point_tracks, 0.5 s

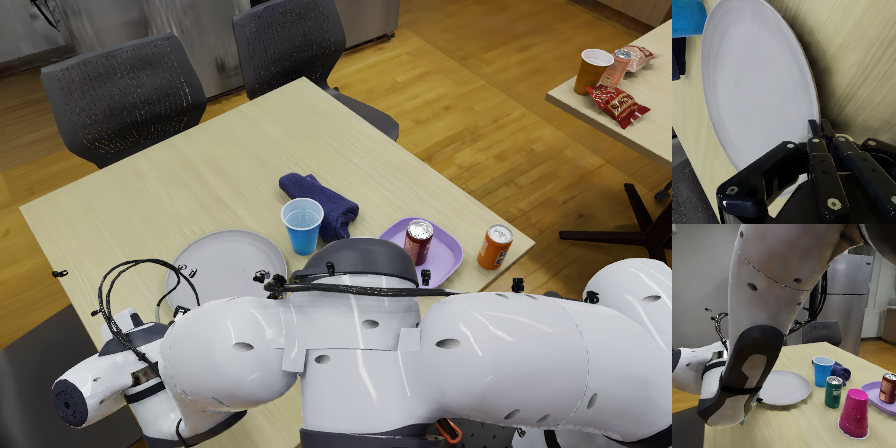R -278 209 976, 24 -9 97, -21 97 14, 6. Camera 907, 0 -64 -77
0: (164.2, 347.2, 0.860)
1: (199.7, 321.0, 0.974)
2: (197.5, 333.1, 0.978)

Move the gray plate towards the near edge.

0: (158.8, 347.6, 0.827)
1: (197.0, 322.2, 0.941)
2: (195.1, 331.8, 0.944)
